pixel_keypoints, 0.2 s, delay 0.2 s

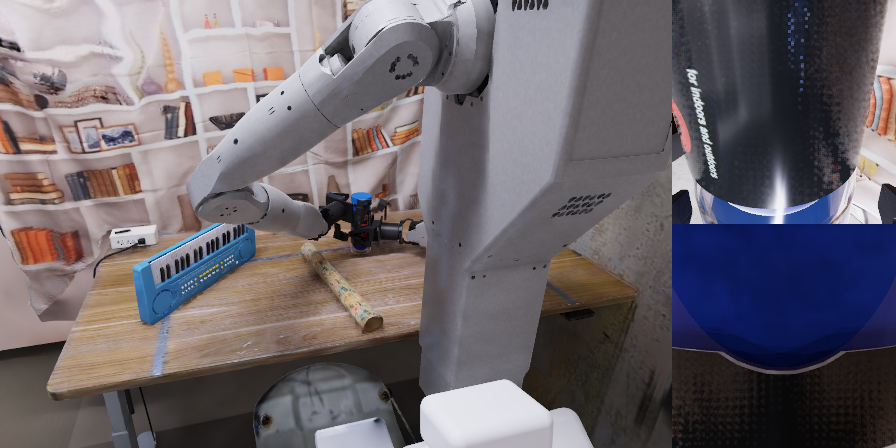R 57 18 1486, -99 -6 16, 17 -39 91, 64. L 68 -76 1434, 65 -38 65, -76 -26 60, 87. Camera 678, 0 -92 -40

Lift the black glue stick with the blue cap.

R555511500516515504519502497 L495485500506457502536470498
